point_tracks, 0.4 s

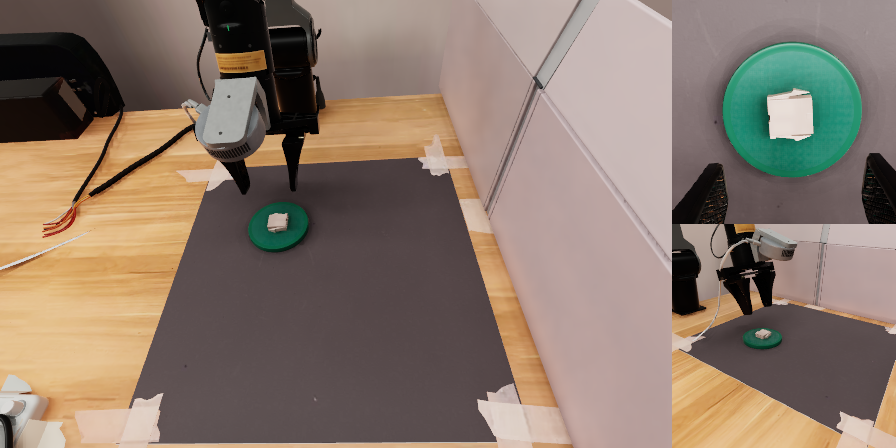R -88 -55 427, 7 82 56, -100 4 6, 58. Camera 370, -8 -62 -78
0: (247.8, 82.2, 0.360)
1: (298.1, 179.8, 0.425)
2: (238.4, 182.8, 0.430)

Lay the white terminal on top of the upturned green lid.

0: (245.9, 57.9, 0.358)
1: (296.8, 159.8, 0.423)
2: (236.9, 163.1, 0.428)
